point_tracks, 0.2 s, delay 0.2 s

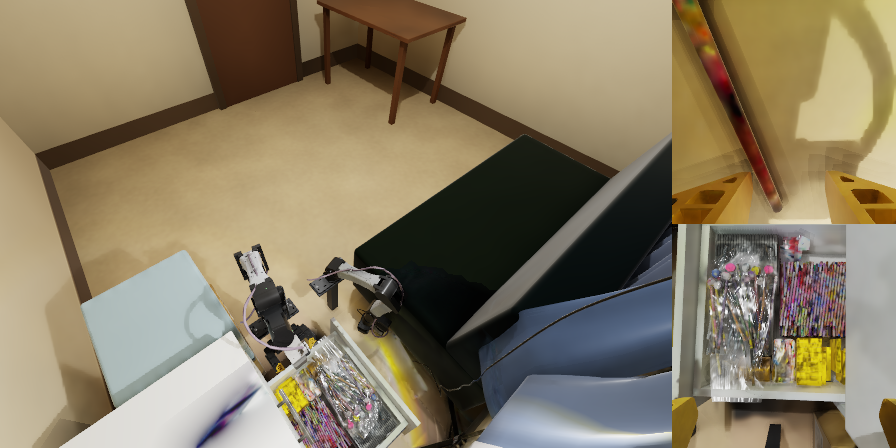R -124 408 967, 31 84 45, -77 50 -40, 94. L 151 537 1644, -11 58 81, -46 69 -56, 37. Camera 1636, 0 -63 -78
0: (281.0, 329.0, 0.913)
1: (310.8, 343.6, 0.990)
2: (280.7, 368.2, 0.944)
10: (369.1, 318.3, 1.546)
11: (362.4, 330.7, 1.628)
12: (366.8, 321.1, 1.660)

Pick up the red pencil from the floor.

10: (367.8, 318.2, 1.556)
11: (360.8, 329.8, 1.639)
12: (365.4, 320.6, 1.670)
